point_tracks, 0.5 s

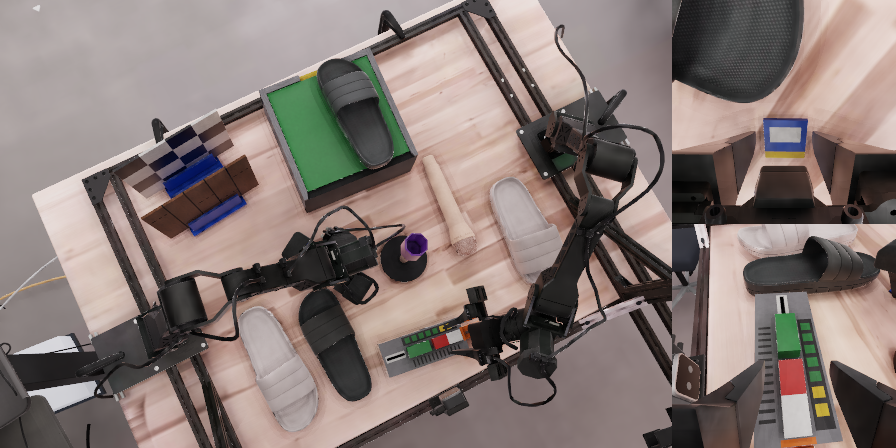R 227 225 1269, -79 29 54, -23 -96 17, 44. L -12 92 1378, 9 3 100, -84 -54 9, 47. Camera 1386, 1 -18 -98
0: (510.2, 327.0, 1.204)
1: (457.0, 355.7, 1.263)
2: (448.4, 323.4, 1.274)
10: (324.1, 269.8, 1.258)
11: (317.3, 258.8, 1.381)
12: (343.8, 276.0, 1.375)

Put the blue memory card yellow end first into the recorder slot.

0: (510.2, 327.1, 1.204)
1: (457.0, 355.7, 1.263)
2: (448.4, 323.4, 1.274)
10: (324.7, 269.7, 1.260)
11: (317.9, 258.5, 1.383)
12: (344.5, 275.8, 1.376)
